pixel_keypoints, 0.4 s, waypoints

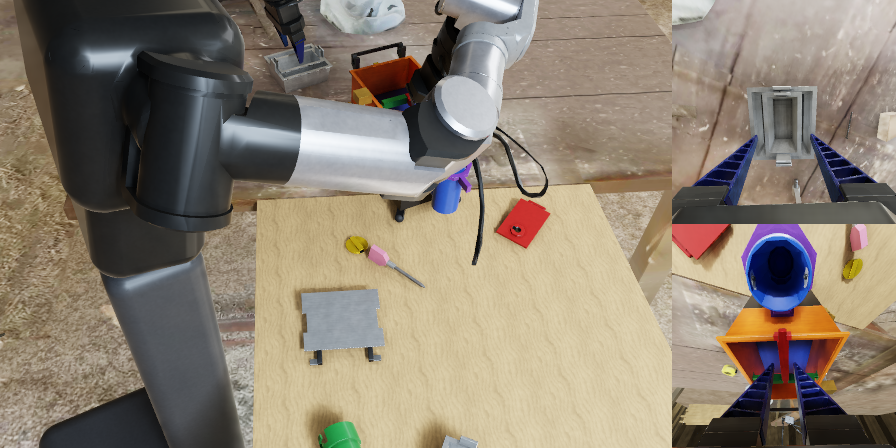R 155 -196 1143, -14 41 90, -92 29 -28, 30. L -97 -397 1507, 22 59 78, 46 64 -61, 79. Camera 895, 0 -69 -73

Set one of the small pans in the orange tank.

R609268500602326501575338499 L446188512470270511451236513
